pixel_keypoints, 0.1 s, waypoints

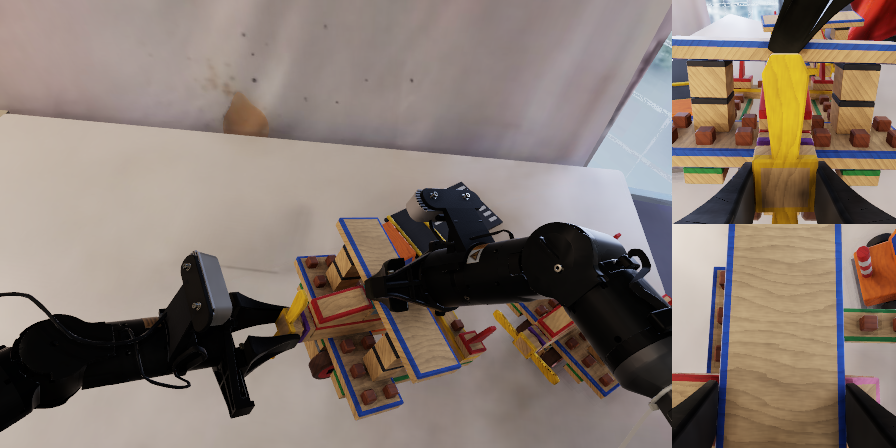R 73 73 538, -53 20 83, 84 -1 54, 63. L -61 119 512, 83 0 55, 38 73 -57, 31. Camera 733, 0 -61 -79

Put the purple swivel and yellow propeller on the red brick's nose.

R637575500545595518572591478 L339678505451659513443651489
